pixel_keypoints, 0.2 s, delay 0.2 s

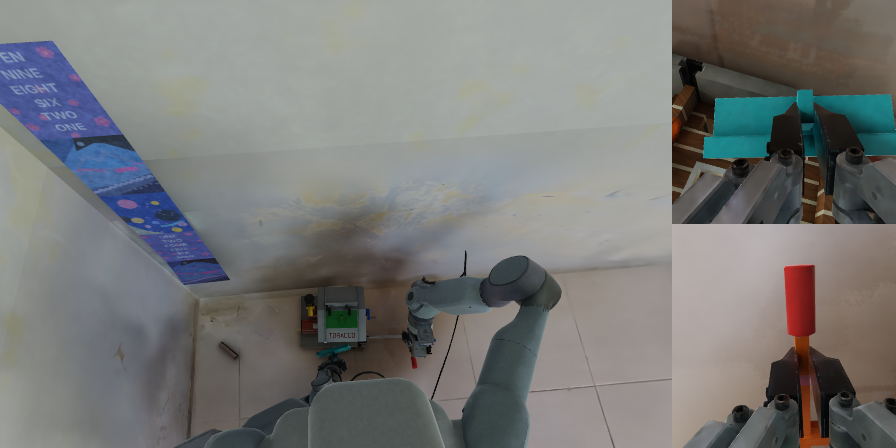R 257 428 1441, 1 70 71, -100 2 0, 8. L -5 447 1472, 7 -12 99, -95 30 10, 8. Camera 1572, -1 -41 -91

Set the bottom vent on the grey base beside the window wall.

R581663500579691500573691500 L502717505501694504505694505
